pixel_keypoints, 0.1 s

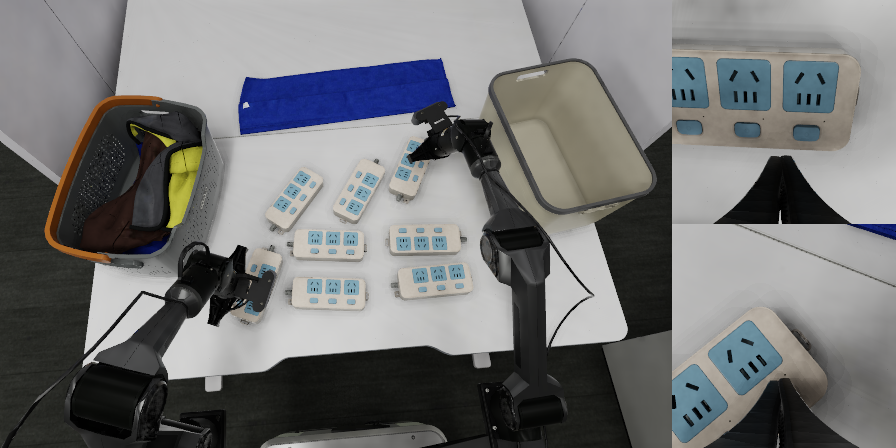R 229 -188 1106, -19 -3 98, 89 -43 16, 0. L -214 143 947, -2 30 95, -30 91 -29, 0. Camera 1004, -2 -37 -93

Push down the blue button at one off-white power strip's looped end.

R612380505588394504594390505 L387589498398609499401596499
